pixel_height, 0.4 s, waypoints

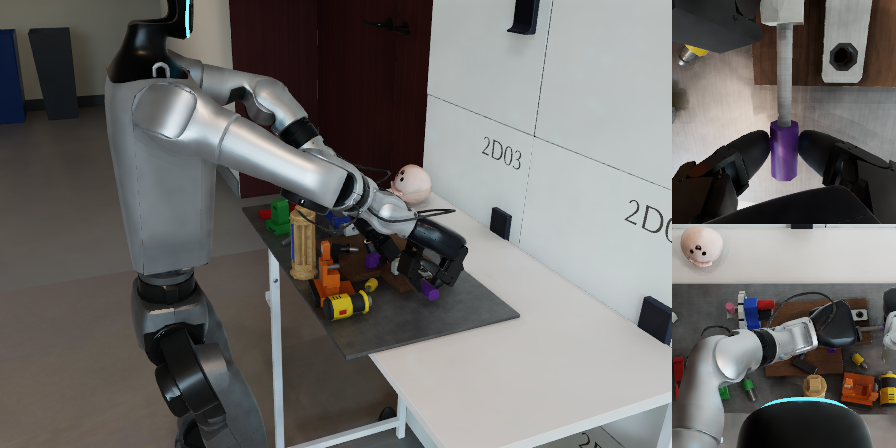R 145 483 853, -12 99 -3, 90 12 41, 18, tips -14 73 126, -15 100 124, -50 44 59. L 82 486 962, 23 96 16, 44 4 -89, 12, tips 7 74 121, 9 93 127, 46 41 54. Camera 514, 0 40 92, 100 -1 0

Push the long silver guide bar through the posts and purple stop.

R425286032500500501482t500500500m500500500 L382258028499500500488t500500500i500501500
